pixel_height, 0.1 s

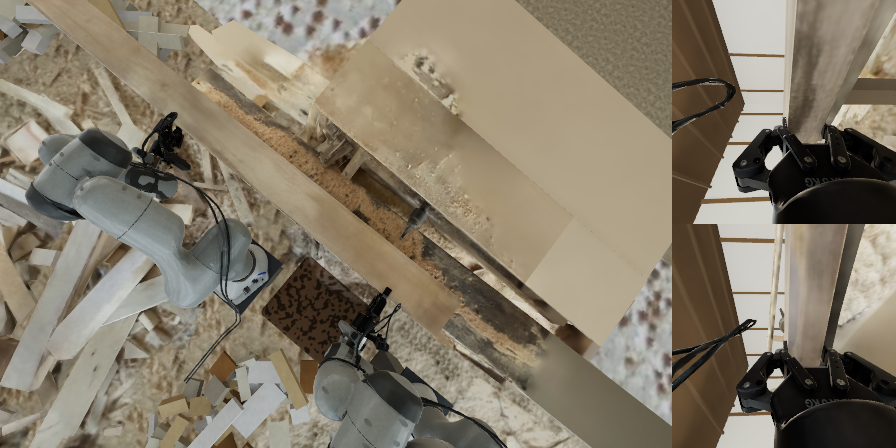R 176 1063 -86, 58 3 81, -2 100 -2, 53. L -616 1067 561, 33 4 94, 0 100 -4, 53. Camera 1094, 0 99 14, 100 0 0

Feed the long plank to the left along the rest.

R385288036502499498460 L173116040504499499459
